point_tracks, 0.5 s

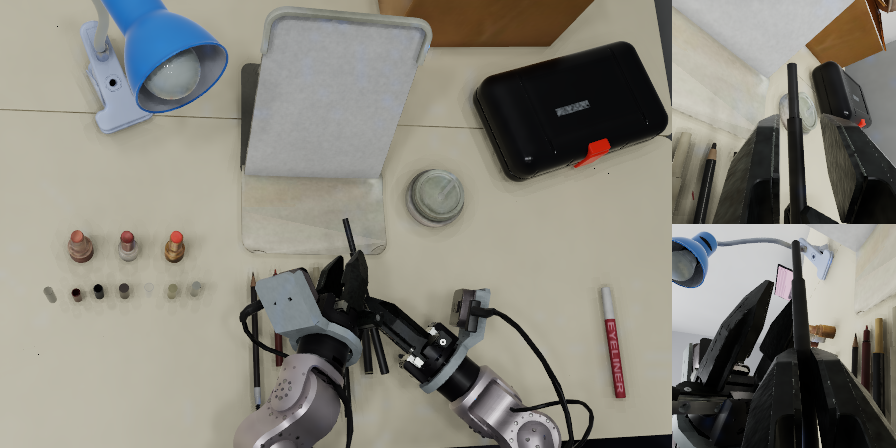R 39 86 830, -76 -65 2, -9 14 99, 8. L 13 41 819, 23 -75 62, 77 -24 -59, 23. Camera 874, 23 -29 -93
0: (458.6, 378.7, 0.828)
1: (374.5, 304.5, 0.816)
2: (370.7, 305.4, 0.844)
10: (320.3, 361.3, 0.745)
11: (364.6, 258.3, 0.806)
12: (332.3, 267.1, 0.832)

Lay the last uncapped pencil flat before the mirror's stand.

0: (458.7, 378.5, 0.828)
1: (373.9, 304.6, 0.820)
2: (371.3, 305.2, 0.840)
10: (327.8, 358.7, 0.758)
11: (361.3, 259.8, 0.826)
12: (346.4, 263.8, 0.838)
